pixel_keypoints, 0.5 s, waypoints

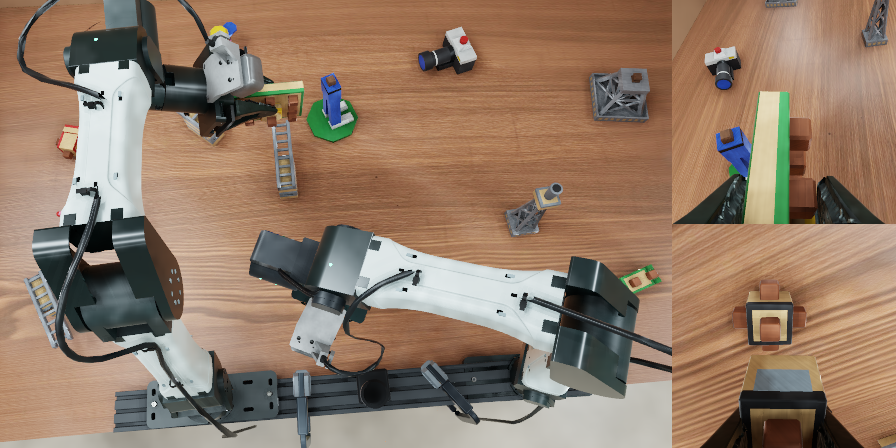R -4 104 780, -3 23 97, -94 -34 5, 31. L -96 -174 721, 84 -5 54, 14 98 -14, 27. Camera 883, -1 -31 -95

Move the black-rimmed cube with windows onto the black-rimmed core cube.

R498597527507622521485610521 L344300504432329506429297503
